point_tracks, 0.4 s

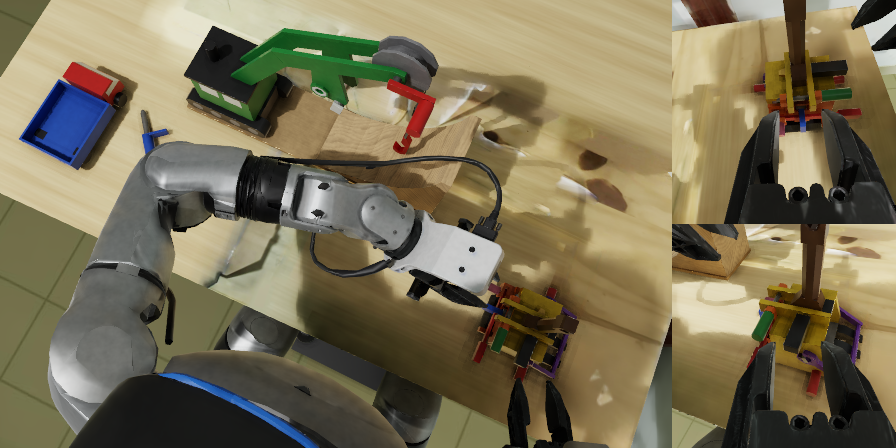R 221 185 585, 8 -83 55, 99 12 5, 30. L 166 72 585, 79 47 39, -46 88 -14, 28. Camera 712, 0 -21 -98
0: (551.1, 512.7, 0.519)
1: (512.8, 387.8, 0.583)
2: (556.9, 392.7, 0.586)
10: (405.3, 239.0, 0.538)
11: (476.0, 308.6, 0.581)
12: (494.1, 269.8, 0.588)

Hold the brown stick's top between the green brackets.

0: (576.2, 511.7, 0.534)
1: (524.7, 390.7, 0.584)
2: (569.8, 387.9, 0.588)
10: (359.6, 207.1, 0.508)
11: (424.5, 283.6, 0.565)
12: (448.6, 245.8, 0.568)
